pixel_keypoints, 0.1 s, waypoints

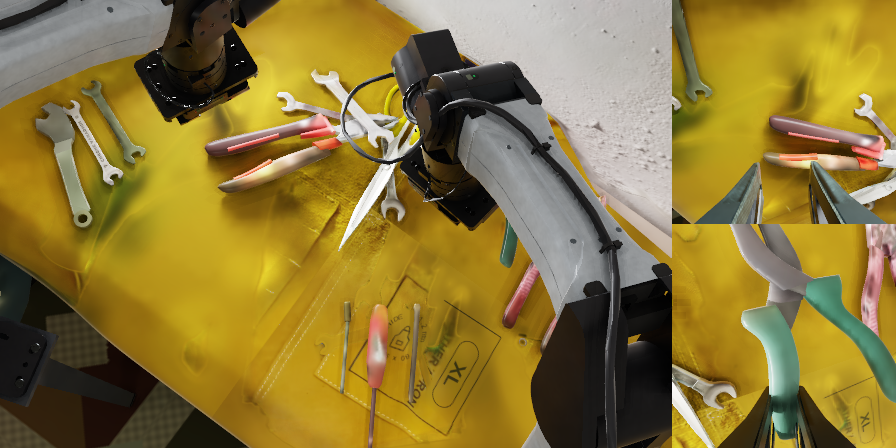R 138 -25 825, 18 28 94, 69 64 -33, 16. L -142 -132 780, -10 20 97, 85 -49 19, 31. Camera 845, 14 -27 -95

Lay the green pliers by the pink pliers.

R611456557621496543631515548 L455226538470280533429316531
